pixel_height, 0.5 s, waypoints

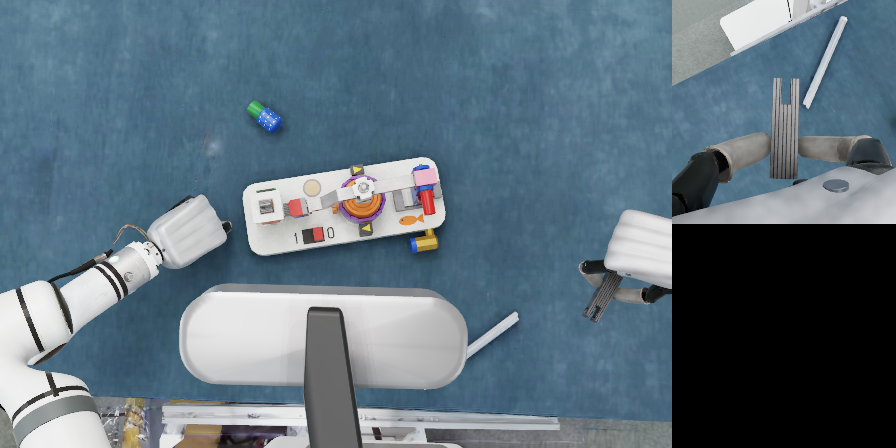R 348 902 55, -26 86 -43, -86 -1 50, 17, tips -1 96 121, -16 112 149, -14 79 81, -30 80 71, -46 83 61. L -219 1110 151, -1 100 0, 85 0 53, 32, tips 0 89 126, 20 119 147, 18 80 82, 34 81 71, 54 79 71. Camera 1120, 0 99 15, 100 0 0

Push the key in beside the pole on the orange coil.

R607289218500500500483t500500500i500500500l500500500 L199237007500500500486t499503496i500494498
